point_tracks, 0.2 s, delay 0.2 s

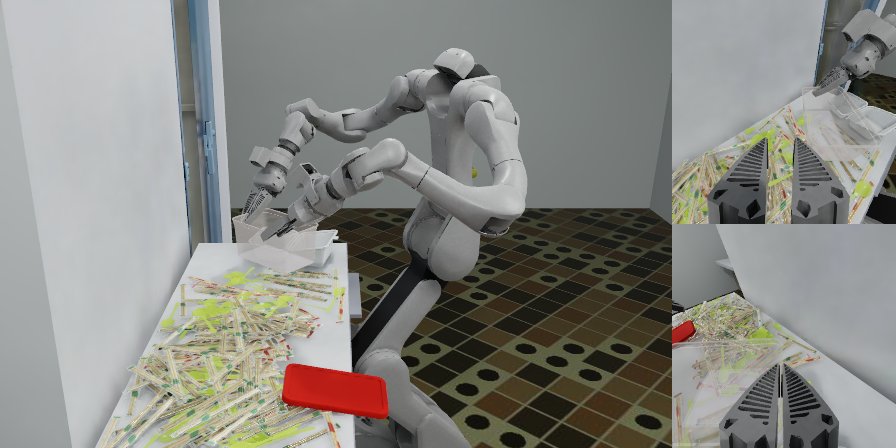R -257 -9 1969, -44 85 -30, -74 -16 65, 3. L -158 25 1729, -65 44 62, 62 -17 76, 45. Camera 860, 0 -94 -34
0: (265.8, 186.3, 2.006)
1: (248.8, 221.6, 1.962)
2: (243.4, 220.4, 1.977)
10: (302.6, 212.4, 1.654)
11: (282.0, 231.5, 1.754)
12: (264.0, 236.3, 1.704)

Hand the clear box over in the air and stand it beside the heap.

0: (263.0, 191.7, 1.937)
1: (246.0, 228.6, 1.892)
2: (241.0, 227.5, 1.905)
10: (291.4, 199.4, 1.671)
11: (273.3, 216.4, 1.775)
12: (255.4, 223.2, 1.728)
